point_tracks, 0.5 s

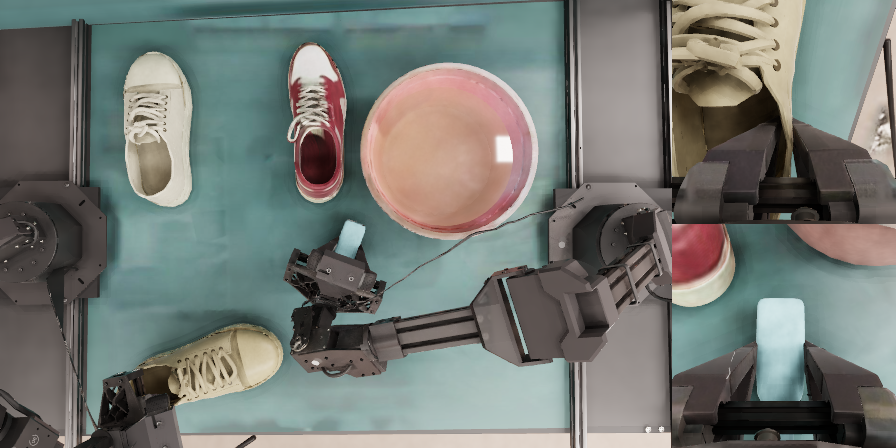R 20 36 822, 26 -69 68, 94 35 -1, 31. L -261 281 786, 34 -5 94, 25 97 -4, 3. Camera 854, 0 -3 -100
0: (327.9, 303.6, 0.741)
1: (333.5, 240.3, 0.822)
2: (362.4, 251.0, 0.822)
10: (111.5, 437.4, 0.673)
11: (171.6, 410.1, 0.785)
12: (168.0, 395.6, 0.786)

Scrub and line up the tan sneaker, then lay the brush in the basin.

0: (327.9, 305.8, 0.715)
1: (342.6, 243.5, 0.796)
2: (354.3, 247.9, 0.796)
10: (104.4, 444.1, 0.652)
11: (166.6, 413.4, 0.765)
12: (163.5, 400.6, 0.765)
